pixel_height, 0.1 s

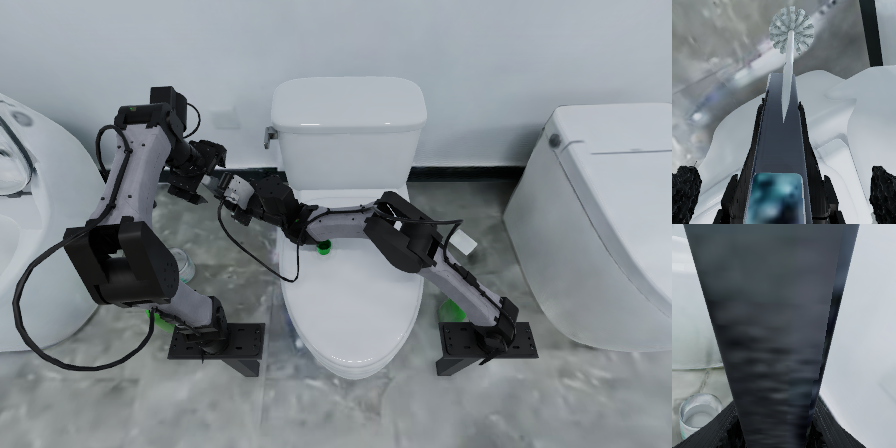R -281 697 516, -89 11 43, 39 -29 87, 26. L -284 633 498, 11 96 27, 39 -29 87, 90. Camera 1228, 0 85 52, 100 0 0

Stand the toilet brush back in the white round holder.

R222193531500500500474 L213184585499502500501
